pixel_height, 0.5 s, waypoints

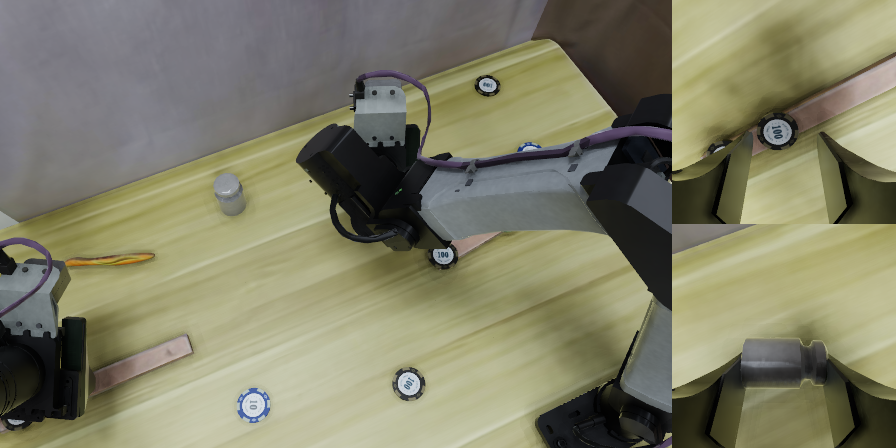R 51 663 400, 3 55 83, 100 -5 0, 58. L -309 651 119, 5 88 48, 100 0 -9, 53. Camera 702, 0 90 43, 100 0 0

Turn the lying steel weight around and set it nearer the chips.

R373162043509508504486 L064378051500500500499
